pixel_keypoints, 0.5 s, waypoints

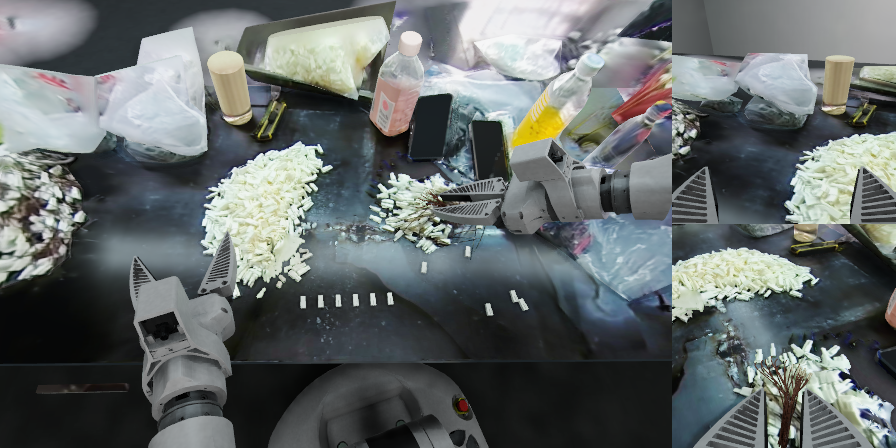R 201 -36 647, -66 3 75, 46 -77 44, 29. L -225 41 524, -34 -58 74, 94 -27 22, 119. Base. Camera 639, 5 -46 -88

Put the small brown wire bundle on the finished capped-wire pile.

R684450563616470558623446552 L352634500 B500500500
